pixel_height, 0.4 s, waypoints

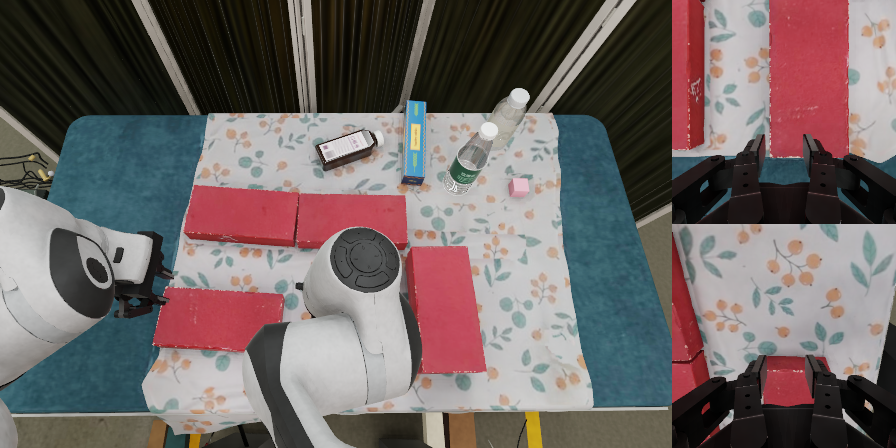R -23 696 130, -17 98 4, -5 3 -100, 35. L -300 702 166, 20 98 0, -6 1 -100, 35. Camera 852, 1 93 38, 100 -1 0

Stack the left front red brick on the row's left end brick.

R296316137497502497499 L127302136499501507500
